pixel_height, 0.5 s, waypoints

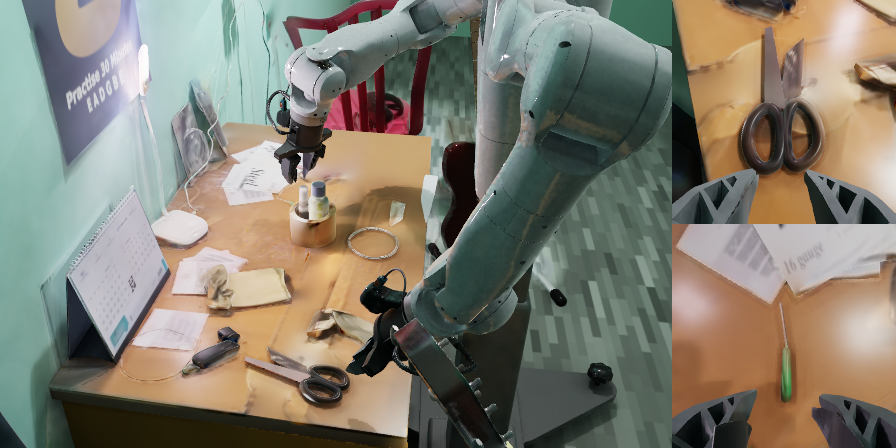R -78 750 1332, -17 97 17, 71 0 70, 37. L 32 747 774, -53 79 31, 52 0 86, 26. Camera 831, 0 55 84, 100 0 0

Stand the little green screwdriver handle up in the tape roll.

R301206014500499501487 L358362084500500500499
